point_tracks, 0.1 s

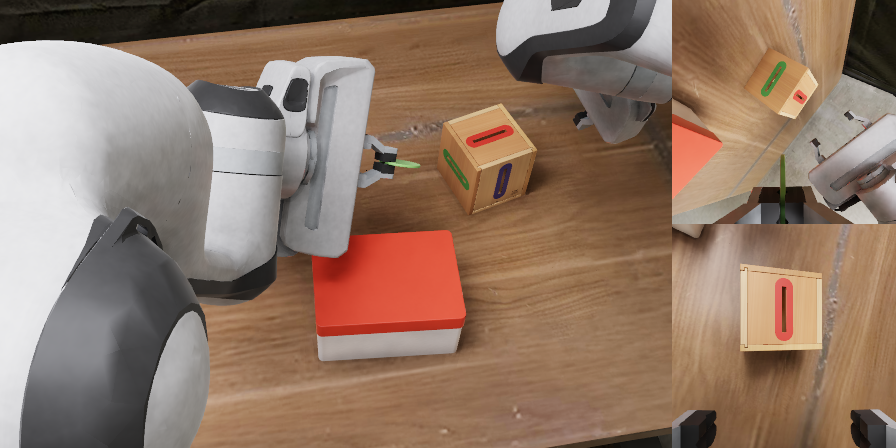R 264 -159 999, -11 38 92, -39 -86 32, 78. L 50 -64 897, 87 4 48, 15 -97 -19, 3. Camera 866, 0 -59 -80
0: (605.8, 24.5, 0.889)
1: (585.5, 121.3, 0.983)
2: (545.1, 52.5, 1.014)
10: (279.0, 152.9, 0.839)
11: (385.6, 151.3, 0.895)
12: (382.2, 172.8, 0.899)

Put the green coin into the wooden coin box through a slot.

0: (605.6, 24.5, 0.889)
1: (585.4, 121.4, 0.984)
2: (544.9, 52.3, 1.015)
10: (302.6, 141.8, 0.848)
11: (401.7, 141.8, 0.912)
12: (400.3, 160.8, 0.913)
